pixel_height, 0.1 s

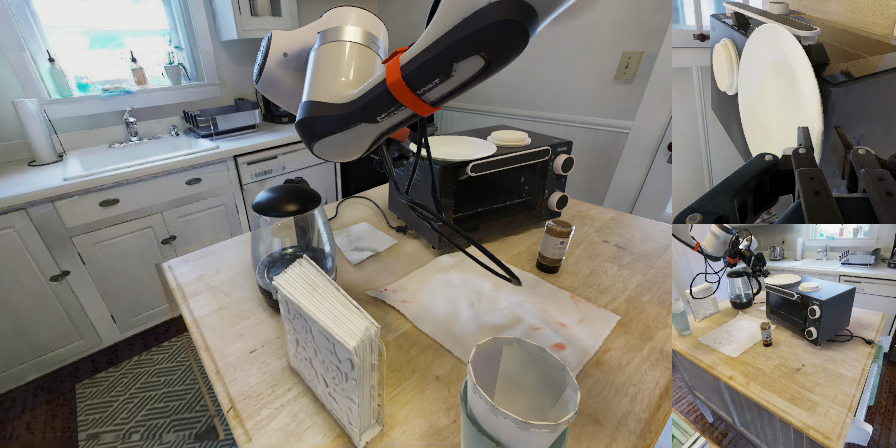R 153 191 628, 73 53 43, -44 85 -29, 20. Camera 422, -3 48 88, 100 6 0

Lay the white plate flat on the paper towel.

R423153223502499501499
